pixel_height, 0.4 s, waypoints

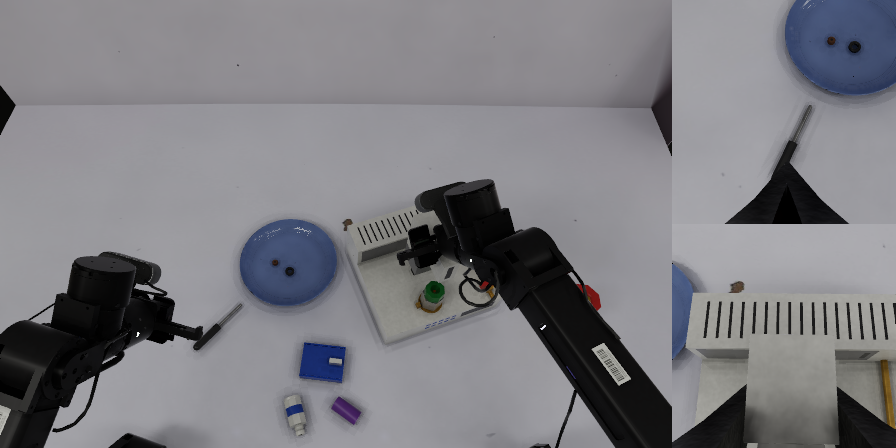R 152 672 389, -22 76 61, 94 1 33, 40. L -247 657 260, 16 82 56, 96 0 -28, 2. Camera 877, 0 85 52, 100 1 0

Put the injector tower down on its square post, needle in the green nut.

R431237196500501500488 L168306220500500500499
